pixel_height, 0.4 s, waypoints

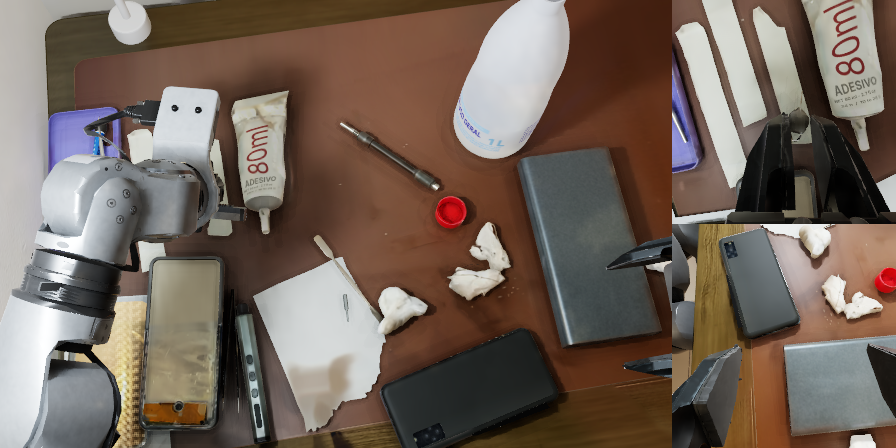R 249 600 120, -70 71 -3, -6 -3 100, 79. L -127 649 254, 3 91 42, 100 0 -9, 13. Camera 712, 0 95 32, 100 0 0

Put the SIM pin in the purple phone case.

R629314113500500500501 L129200053497477506497
